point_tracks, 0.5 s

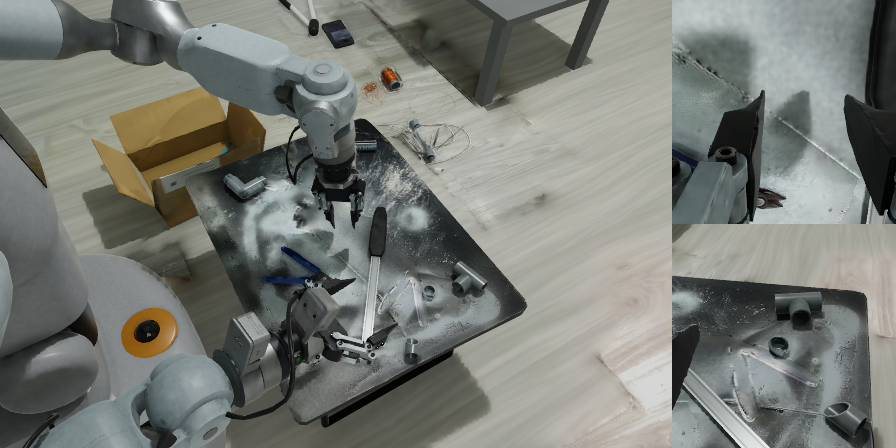R 57 113 779, 76 -29 58, 61 62 -49, 92. L 14 1 1002, 10 64 77, 98 7 -18, 35. Camera 1096, 0 -63 -78
0: (310.0, 335.4, 0.710)
1: (351.0, 275.7, 0.806)
2: (400.7, 329.1, 0.751)
10: (337.6, 180.1, 0.910)
11: (358.2, 225.8, 0.997)
12: (329.3, 223.7, 1.007)

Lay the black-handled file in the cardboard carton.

10: (369.3, 207.1, 0.880)
11: (388.6, 251.2, 0.967)
12: (357.8, 249.7, 0.977)
